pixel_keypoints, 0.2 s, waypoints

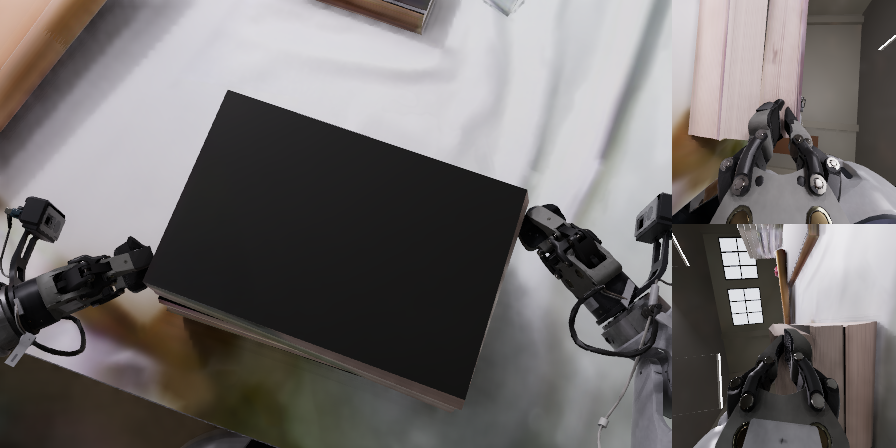R 238 -13 742, -57 -75 34, 8 36 93, 0. L -226 40 731, 89 -39 22, 10 -30 -95, 0. Camera 877, 0 -25 -97

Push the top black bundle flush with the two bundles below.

R763595495693474492689483492 L209623493309558492313563492
